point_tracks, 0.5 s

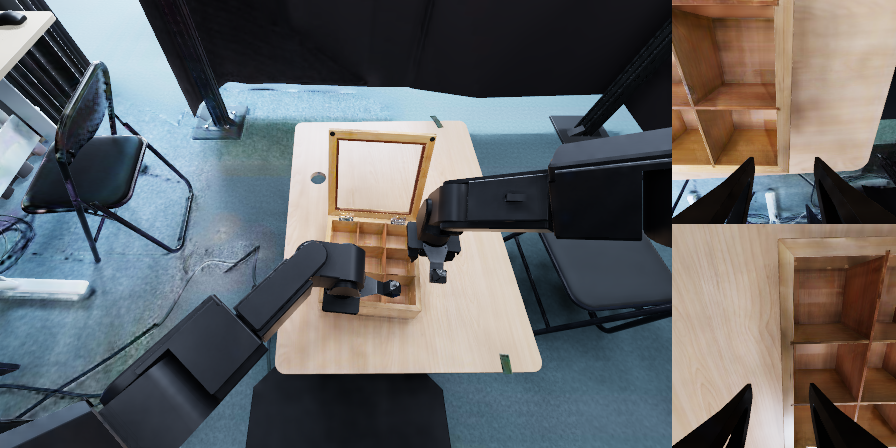R 197 78 674, 0 60 80, -99 -8 6, 45. L 8 154 629, -6 49 87, -9 87 -49, 45. Base. Camera 735, -1 -50 -87
0: (437.7, 227.0, 0.578)
1: (437.7, 259.8, 0.672)
2: (408.7, 257.2, 0.676)
10: (344.3, 278.6, 0.525)
11: (338.4, 312.7, 0.613)
12: (340.9, 282.3, 0.645)
base: (0.000, 0.000, 0.000)

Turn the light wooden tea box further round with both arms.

0: (431.2, 228.1, 0.609)
1: (429.9, 258.2, 0.705)
2: (406.0, 256.1, 0.708)
10: (343.2, 282.7, 0.558)
11: (338.0, 311.6, 0.650)
12: (340.1, 287.0, 0.676)
base: (0.000, 0.000, -0.001)
